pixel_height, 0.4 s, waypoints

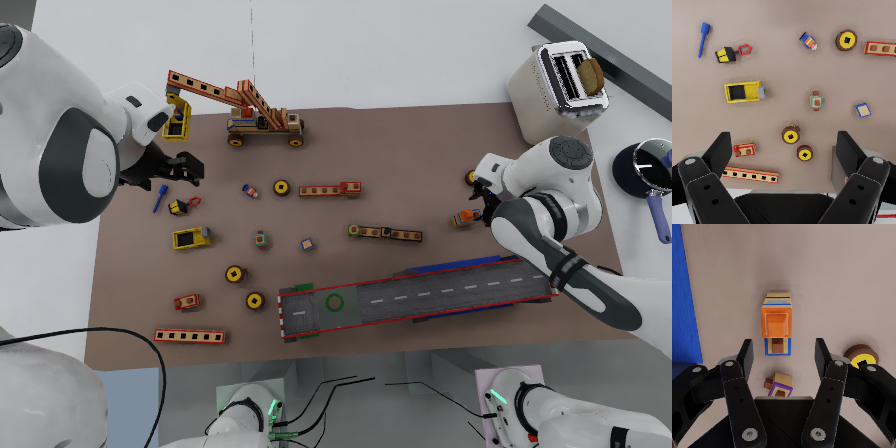R 394 814 236, 0 100 0, -19 0 98, 58. L -305 562 209, -3 100 2, 99 2 10, 87. Camera 934, 1 97 23, 100 -1 0

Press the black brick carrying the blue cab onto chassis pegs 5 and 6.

R478211116501499500501
